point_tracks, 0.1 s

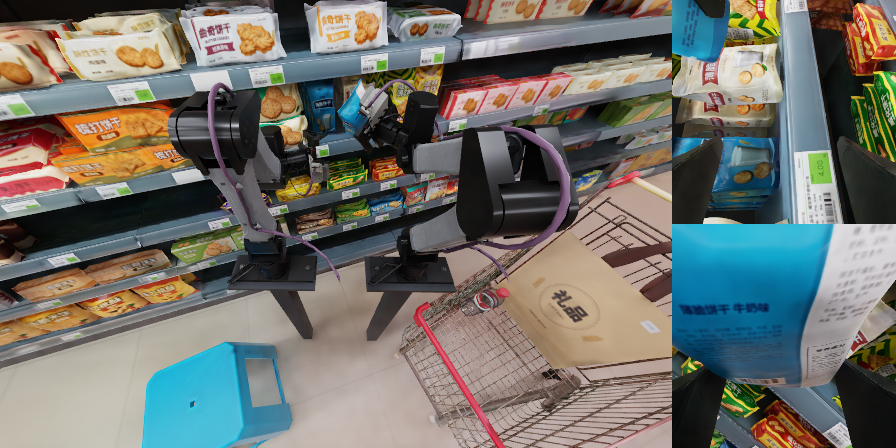R 81 -288 629, -66 -57 48, 58 -80 -16, 78. L -31 -238 694, 89 -31 33, 4 78 62, 86. Camera 441, -1 -61 -79
0: (397.2, 140.7, 0.572)
1: (354.0, 139.1, 0.637)
2: (374.4, 109.4, 0.621)
10: (290.1, 157.3, 0.654)
11: (327.3, 165.3, 0.727)
12: (325.1, 132.1, 0.661)

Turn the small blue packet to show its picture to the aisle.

0: (400.3, 139.9, 0.573)
1: (356.6, 140.0, 0.637)
2: (372.6, 109.7, 0.616)
10: (288.8, 141.4, 0.629)
11: (328.9, 150.4, 0.695)
12: (326.8, 115.1, 0.618)
